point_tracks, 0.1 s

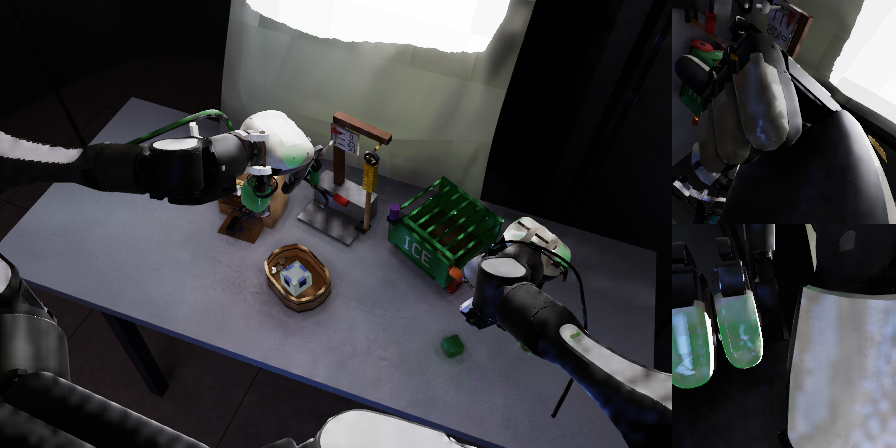R 231 73 891, -42 10 90, -83 35 -43, 34, tips 30 103 77, 34 46 83, 26 77 6, 42 73 -5, 58 70 -17. L -92 -41 880, 15 70 70, 66 -60 46, 34, tips 18 -98 73, 21 -43 87, 10 -74 11, 26 -74 1, 43 -74 -10. Camera 880, 0 -63 -77
0: (543.4, 268.4, 0.783)
1: (498.1, 264.4, 0.903)
2: (472.8, 277.8, 0.879)
3: (0.030, 0.103, 0.077)
4: (0.034, 0.046, 0.083)
5: (0.026, 0.077, 0.006)
6: (0.042, 0.073, -0.005)
7: (0.058, 0.070, -0.017)
10: (256.5, 133.6, 0.797)
11: (287.9, 187.4, 0.892)
12: (263.0, 207.5, 0.868)
13: (0.018, -0.098, 0.073)
14: (0.021, -0.043, 0.087)
15: (0.010, -0.074, 0.011)
16: (0.026, -0.074, 0.001)
17: (0.043, -0.074, -0.010)

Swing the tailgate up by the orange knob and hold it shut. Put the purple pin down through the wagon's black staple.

0: (543.3, 268.3, 0.783)
1: (499.4, 263.6, 0.904)
2: (471.1, 278.5, 0.878)
3: (0.030, 0.102, 0.077)
10: (225.1, 123.9, 0.809)
11: (264.7, 177.3, 0.902)
12: (241.5, 201.6, 0.870)
14: (0.021, -0.044, 0.087)
